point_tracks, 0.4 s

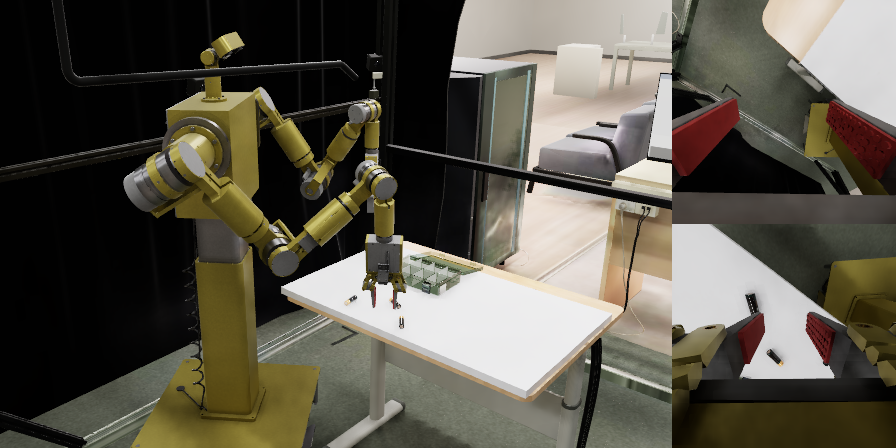R 128 207 1754, 4 85 53, -99 -5 15, 46. L 124 -56 2331, 1 94 35, -11 35 -93, 83. Camera 861, 0 -94 -34
0: (384.3, 265.2, 1.691)
1: (396.9, 303.2, 1.749)
2: (372.0, 301.6, 1.759)
10: (371.6, 175.3, 2.288)
11: (370.4, 213.1, 2.283)
12: (372.1, 203.4, 2.378)

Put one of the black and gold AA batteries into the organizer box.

0: (402.6, 265.0, 1.689)
1: (415.0, 303.1, 1.746)
2: (389.2, 301.3, 1.757)
10: (371.6, 175.3, 2.288)
11: (370.4, 213.1, 2.283)
12: (372.2, 203.4, 2.379)
